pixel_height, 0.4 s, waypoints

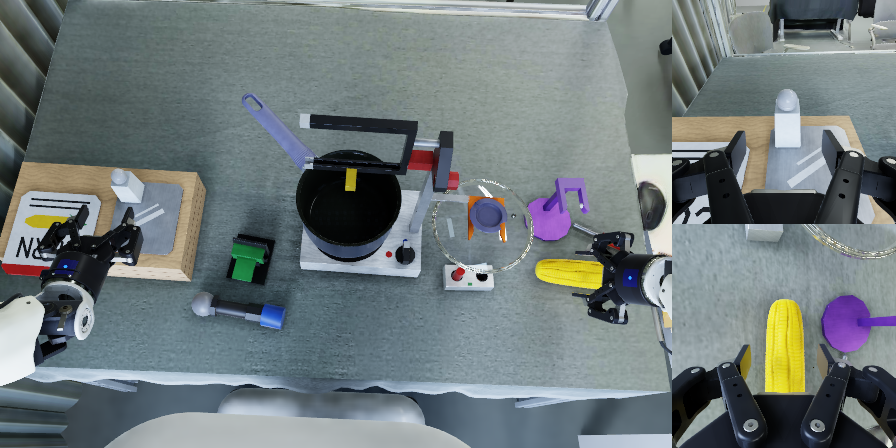R 413 923 260, -27 91 32, 11 -30 95, 67. L -362 832 337, 4 41 91, 100 2 -5, 69. Camera 988, 0 93 36, 100 0 0

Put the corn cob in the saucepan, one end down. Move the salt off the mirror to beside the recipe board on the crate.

R581274066500500500501 L115203144500498498501
